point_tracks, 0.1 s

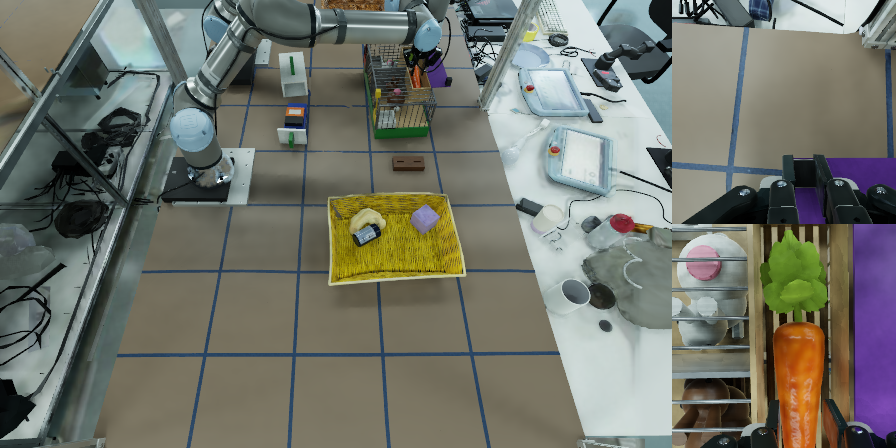R 298 -558 1264, -1 40 92, 100 -6 3, 34. L 379 -702 1314, 42 43 80, 7 86 -50, 17. Camera 979, 0 -50 -87
0: (425.2, 42.7, 1.154)
1: (409.9, 72.0, 1.263)
2: (424.6, 71.3, 1.264)
10: (429.1, 10.8, 1.219)
11: (436.6, 42.8, 1.305)
12: (434.5, 37.0, 1.324)

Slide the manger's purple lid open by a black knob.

0: (425.2, 42.7, 1.154)
1: (408.7, 72.0, 1.262)
2: (425.8, 71.2, 1.265)
10: (429.1, 10.8, 1.219)
11: (436.1, 41.4, 1.309)
12: (435.0, 38.3, 1.320)
